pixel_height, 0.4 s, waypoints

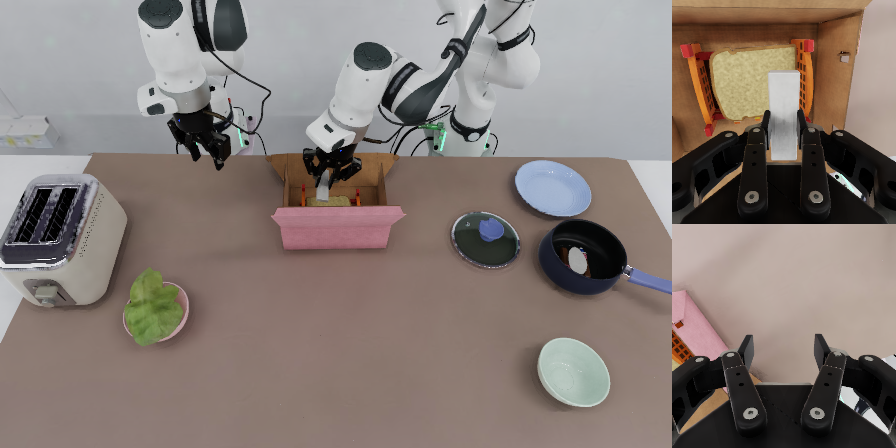R -276 696 667, 0 100 0, -90 0 44, 60. L -17 758 661, -25 97 -1, -97 -25 0, 28. Camera 900, 1 81 58, 100 -2 0

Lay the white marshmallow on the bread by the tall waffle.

R208161204500500500501 L317193116501497500472
